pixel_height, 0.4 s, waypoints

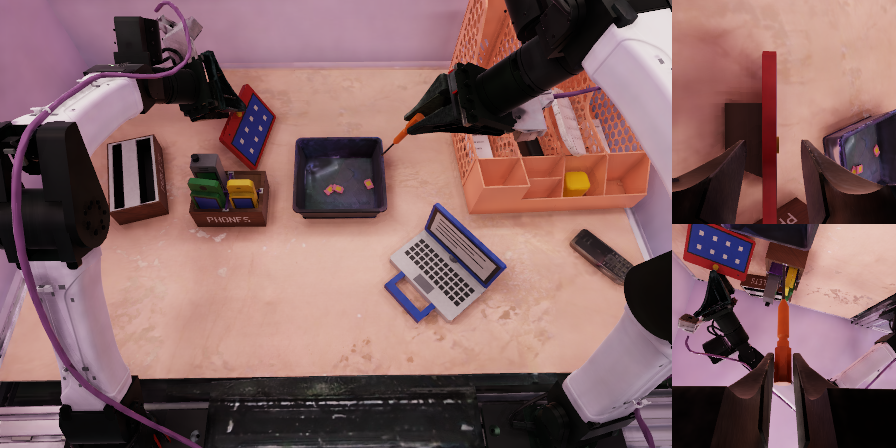R 114 429 391, -52 84 16, 9 24 -97, 13. L -202 603 587, 51 61 61, 83 -53 -17, 44. Camera 701, 0 88 48, 100 0 0

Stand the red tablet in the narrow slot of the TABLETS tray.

R420123272500500500487 L234110084499500501495
